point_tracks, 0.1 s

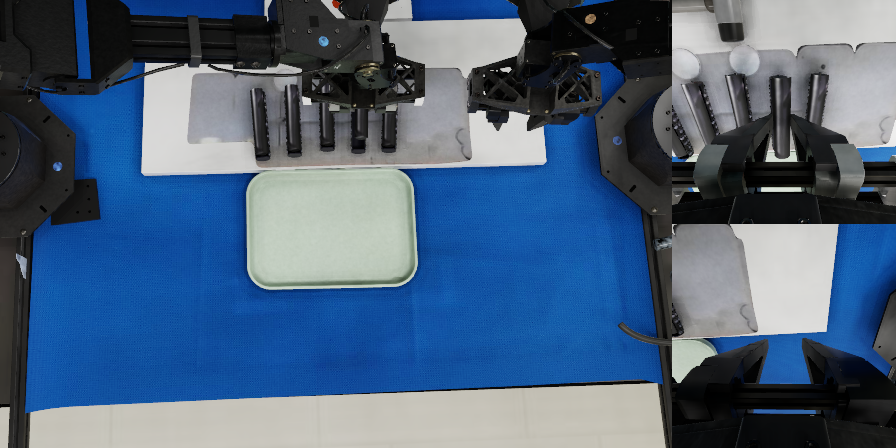R 235 -139 869, 1 22 97, 100 3 -1, 36. L 35 -166 905, 2 9 100, 100 1 -2, 16. Camera 925, 0 -19 -98
0: (543.1, 77.6, 0.752)
1: (494.4, 117.2, 0.869)
2: (537.2, 118.5, 0.869)
10: (363.7, 74.7, 0.785)
11: (375.1, 102.0, 0.905)
12: (348.4, 101.9, 0.905)

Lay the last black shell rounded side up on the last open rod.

0: (543.1, 77.4, 0.752)
1: (494.5, 117.1, 0.869)
2: (537.0, 118.4, 0.869)
10: (361.6, 77.3, 0.796)
11: (366.6, 103.5, 0.915)
12: (351.7, 103.6, 0.916)
